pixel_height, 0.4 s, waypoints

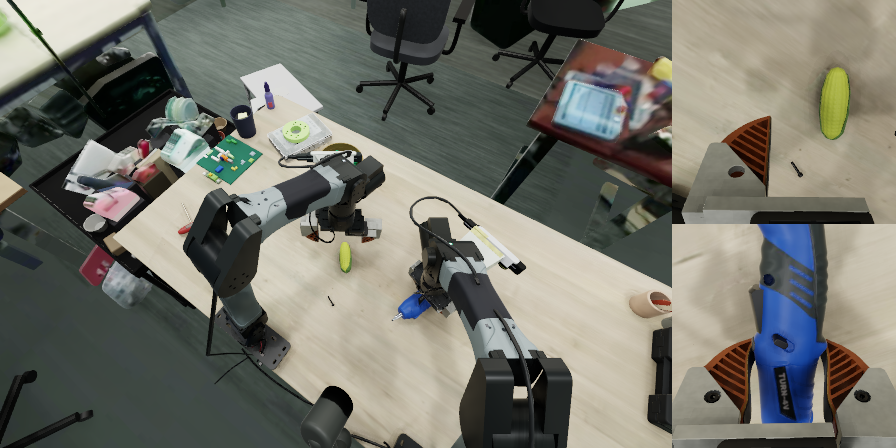R 225 756 223, 14 99 4, 58 -5 -82, 56. L 7 706 355, -2 100 2, 100 2 -2, 108. Camera 807, 0 87 49, 100 0 0

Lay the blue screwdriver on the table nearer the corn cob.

R430287060507502497459 L344247086501498498501
